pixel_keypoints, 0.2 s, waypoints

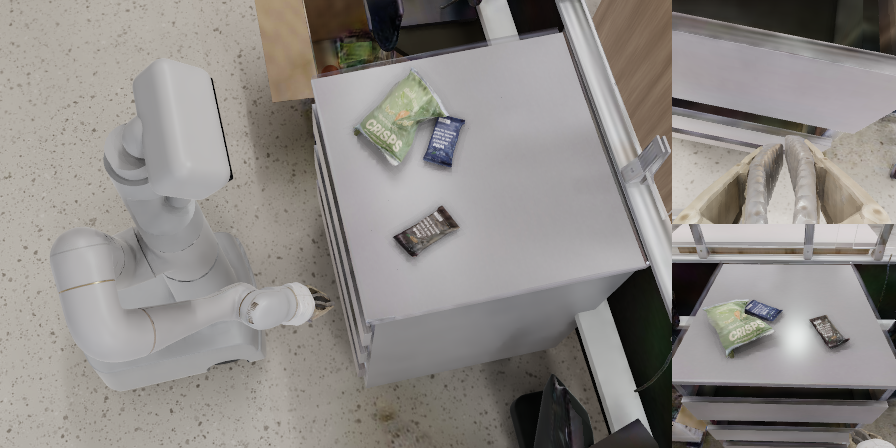R -17 187 1977, 64 4 77, 39 85 -36, 0. Camera 1769, 0 -33 -94

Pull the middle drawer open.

R458629516489614515493629514
